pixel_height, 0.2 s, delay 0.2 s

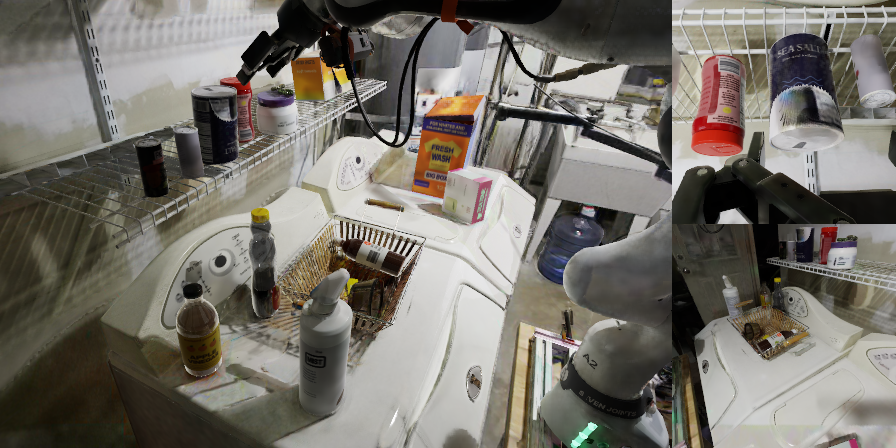R -137 152 738, -65 71 27, -41 -2 -91, 88. Camera 634, 3 52 85, 100 -5 0

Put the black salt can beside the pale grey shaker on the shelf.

R256076484502502501500
